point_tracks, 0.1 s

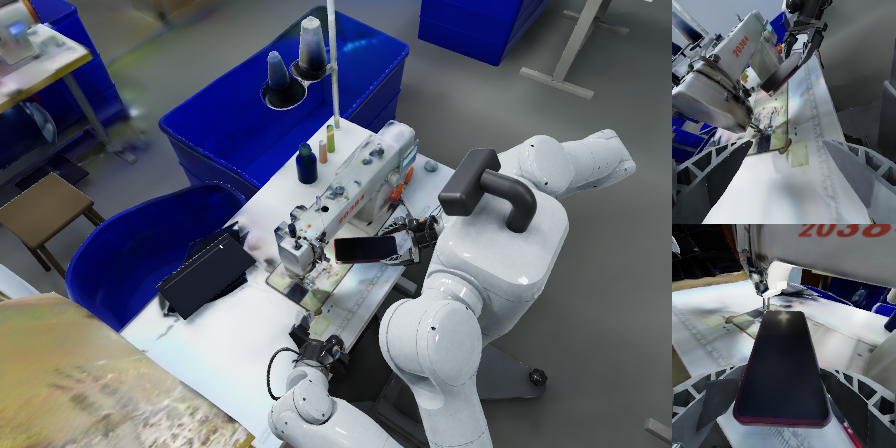R 134 67 1208, -88 30 36, -7 -84 53, 78. L -26 241 1012, 17 -37 91, 72 67 14, 78. Camera 1091, -1 -58 -82
0: (425.4, 235.6, 1.165)
1: (386.3, 263.7, 1.182)
2: (381.9, 233.1, 1.234)
10: (313.8, 361.6, 0.903)
11: (339.8, 340.8, 1.019)
12: (309.4, 314.0, 1.005)

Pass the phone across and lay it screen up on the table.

0: (428.6, 230.4, 1.161)
1: (394.8, 263.7, 1.171)
2: (383.4, 238.0, 1.209)
10: (313.8, 361.5, 0.902)
11: (340.0, 340.9, 1.019)
12: (309.1, 313.8, 1.005)
